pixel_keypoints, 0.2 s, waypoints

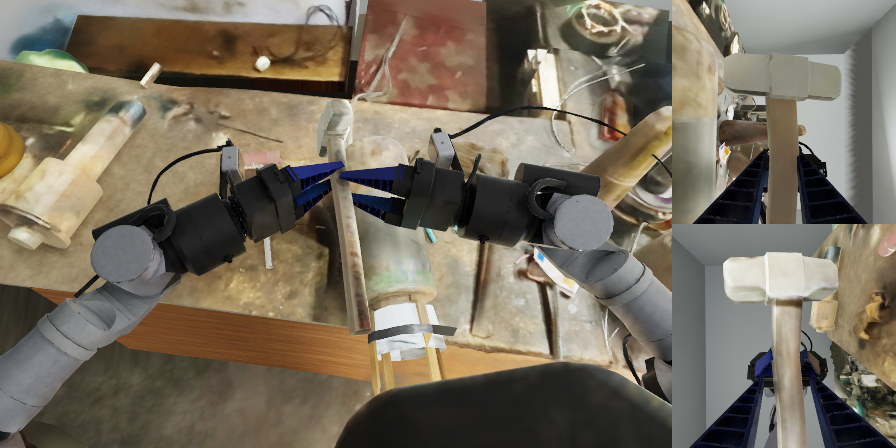R 14 -53 560, -96 -25 13, 0 46 89, 48. L 0 -72 572, 84 -48 26, 1 -47 -88, 30. Camera 719, 0 -46 -89

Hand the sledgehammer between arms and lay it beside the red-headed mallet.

R622479488535436519535463482 L417480499492416533492429486
